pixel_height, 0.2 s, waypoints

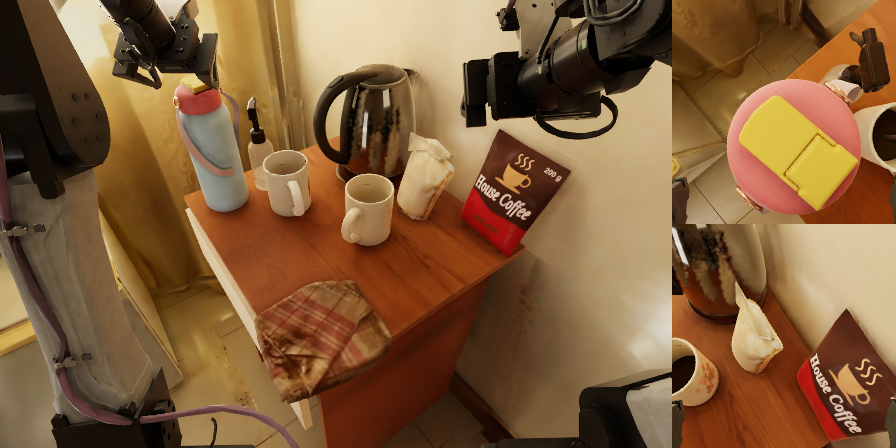R 199 235 447, -5 66 75, 100 -1 7, 90. L -240 253 586, 6 87 49, 100 -1 -10, 89. Camera 510, -2 69 72, 100 3 0

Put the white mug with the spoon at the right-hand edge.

R484097277501507501500 L174068291502500500501
